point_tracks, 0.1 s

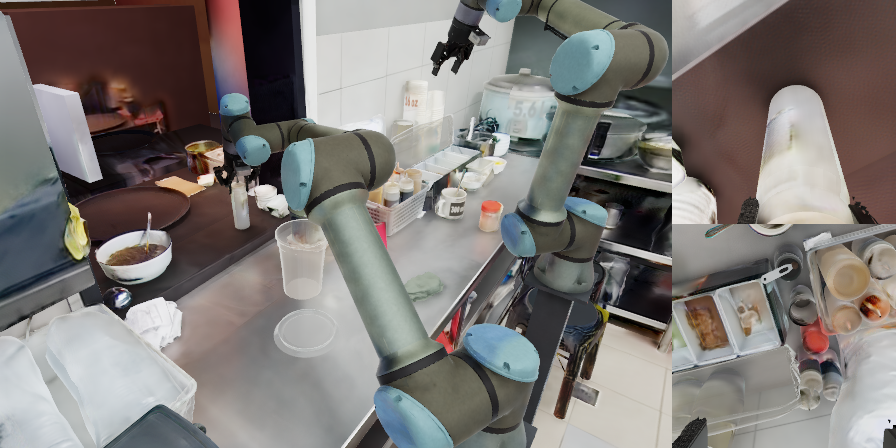R 345 -483 1393, -22 67 71, -82 27 -51, 87. L -304 -112 1350, -15 63 76, -92 19 -34, 46. Camera 732, 0 -88 -48
0: (459.4, 37.0, 1.307)
1: (455.1, 71.9, 1.420)
2: (431.9, 75.2, 1.366)
10: (237.3, 159.4, 1.259)
11: (227.4, 189.7, 1.339)
12: (248.6, 186.3, 1.362)

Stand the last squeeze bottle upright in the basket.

0: (459.4, 37.1, 1.308)
1: (455.1, 72.0, 1.420)
2: (431.9, 75.3, 1.366)
10: (236.9, 156.2, 1.254)
11: (233.5, 185.8, 1.341)
12: (242.0, 184.4, 1.350)
